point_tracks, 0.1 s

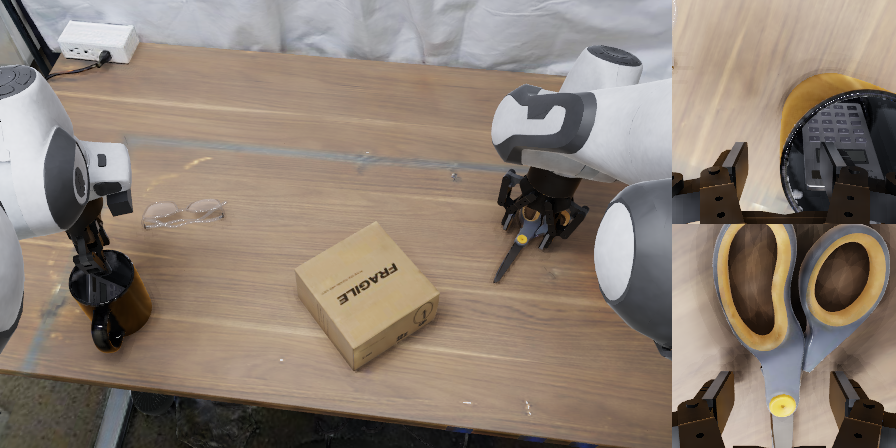R 315 11 1030, -12 69 71, 81 48 -33, 56. L -341 41 907, 0 57 82, 27 79 -55, 44. Camera 878, 0 -57 -82
0: (553.9, 176.5, 0.945)
1: (506.2, 219.8, 1.043)
2: (548.1, 242.1, 1.018)
10: (71.8, 203.0, 0.808)
11: (101.8, 270.7, 0.889)
12: (99.3, 234.9, 0.924)

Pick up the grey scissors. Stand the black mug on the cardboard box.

0: (555.0, 176.2, 0.943)
1: (506.9, 219.5, 1.041)
2: (549.2, 241.9, 1.016)
